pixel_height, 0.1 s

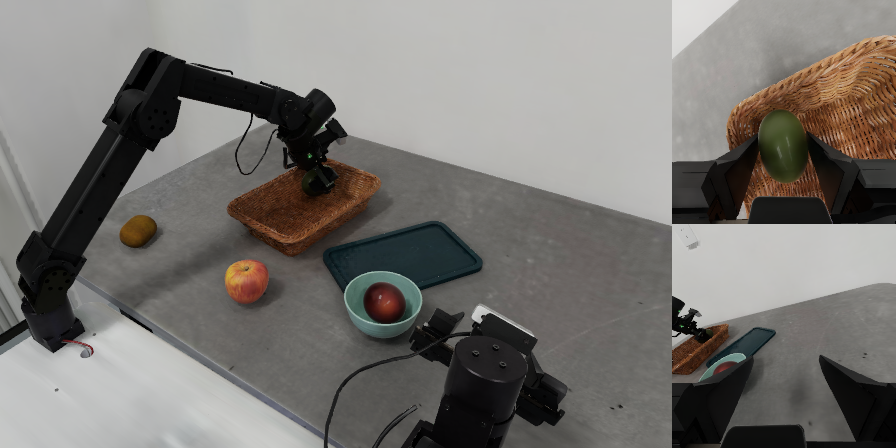R 189 460 400, 42 26 87, 84 26 -48, 87. L -40 544 936, 24 87 43, 49 27 -83, 58. Camera 585, 0 58 82, 100 1 0

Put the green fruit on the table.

R493340125 L319176055499500500493
